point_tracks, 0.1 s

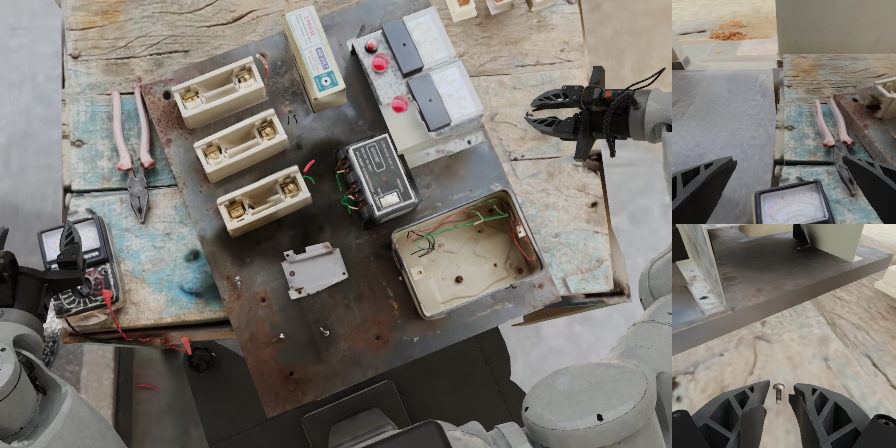R 318 -175 1262, -80 -11 59, 25 -95 17, 20. L -399 11 1057, -8 -70 70, 100 -9 2, 79. Camera 1218, 0 -18 -98
0: (612.2, 116.3, 1.191)
1: (533.6, 125.8, 1.258)
2: (539.0, 102.4, 1.265)
10: (17.8, 302.0, 0.973)
11: (73.0, 228.7, 1.058)
12: (-1.6, 235.7, 1.056)

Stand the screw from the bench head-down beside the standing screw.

0: (612.5, 116.5, 1.191)
1: (534.5, 124.1, 1.260)
2: (539.0, 104.5, 1.265)
